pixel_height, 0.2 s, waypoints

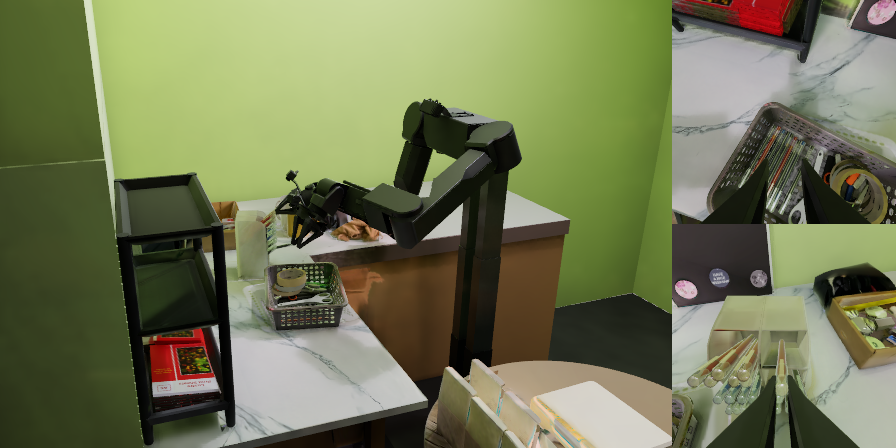R -188 648 1905, -91 40 -7, -8 0 100, 8. L -105 624 1562, -53 76 -38, -58 -1 81, 26. Camera 856, 0 34 94, 100 0 0

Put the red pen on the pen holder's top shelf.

R278209212500500501492 L298243232500500500501
